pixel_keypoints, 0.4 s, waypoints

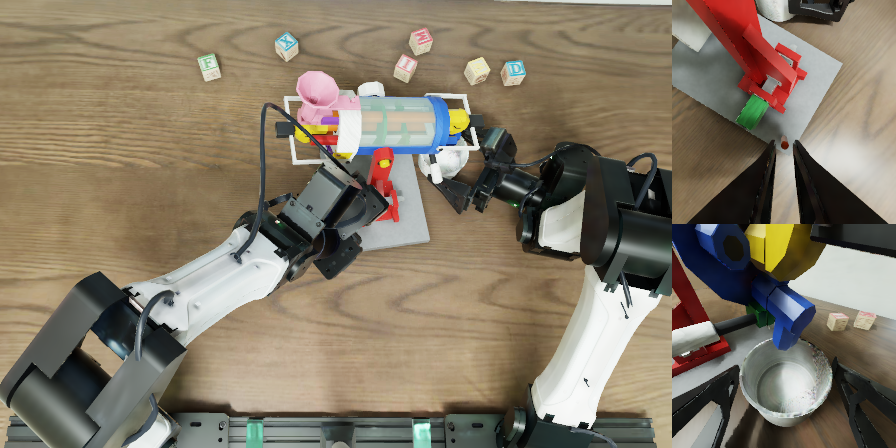R 183 -110 909, -84 -45 29, 53 -80 29, 93. L 12 17 841, 35 -2 94, 64 74 -22, 19. Camera 856, 4 -31 -95

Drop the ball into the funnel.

R680447499594440498629358500 L477522500514528501501505499
